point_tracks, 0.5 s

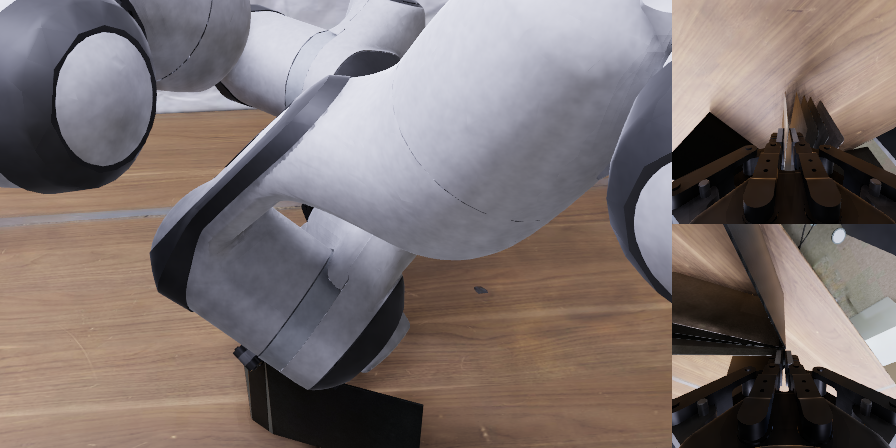R -77 131 877, -39 48 79, -61 51 -61, 3. L 8 59 992, -14 87 47, 83 36 -42, 7. Camera 824, 0 -75 -66
0: (302.6, 302.5, 0.782)
1: (269.3, 342.1, 0.884)
2: (254.8, 355.4, 0.870)
10: (358.4, 183.1, 0.935)
11: (352.4, 277.8, 0.986)
12: (333.7, 269.1, 0.998)

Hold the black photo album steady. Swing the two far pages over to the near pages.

0: (303.2, 304.4, 0.779)
1: (268.5, 345.1, 0.879)
2: (255.7, 356.9, 0.867)
10: (370.9, 191.5, 0.926)
11: (360.2, 285.5, 0.979)
12: (343.2, 274.9, 0.992)
